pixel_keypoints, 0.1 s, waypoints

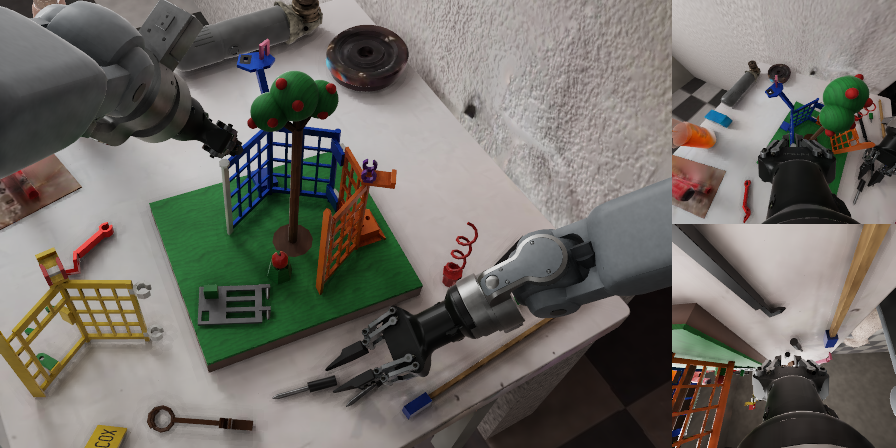R 2 196 880, -85 48 21, 32 79 -53, 28. L -128 -98 861, 27 12 95, 81 50 -30, 16. Camera 845, 8 -58 -81

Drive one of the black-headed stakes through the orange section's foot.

R582666503493703503507758501 L353347500411395499386372500
